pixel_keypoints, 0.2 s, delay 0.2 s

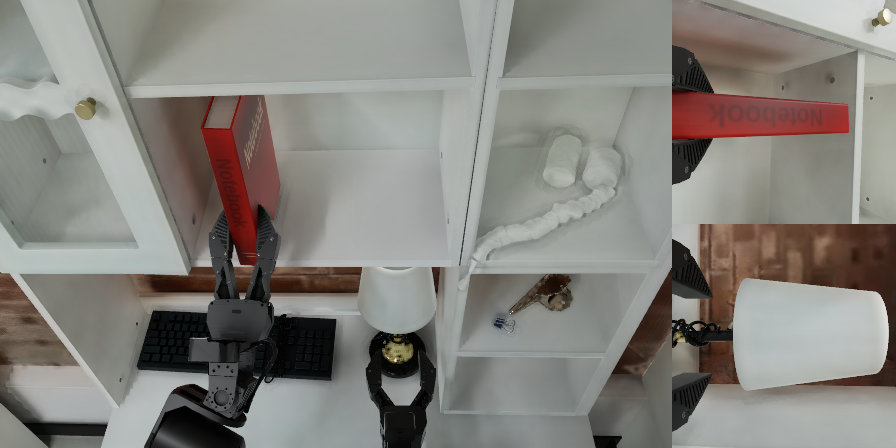R 123 251 1178, 3 -73 69, 100 -1 -6, 71. L -126 -14 857, 3 -99 12, 99 2 -10, 37. Camera 1239, -6 -66 -75

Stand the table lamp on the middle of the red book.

R566781500542694500586694500 L368693431395559426381554426
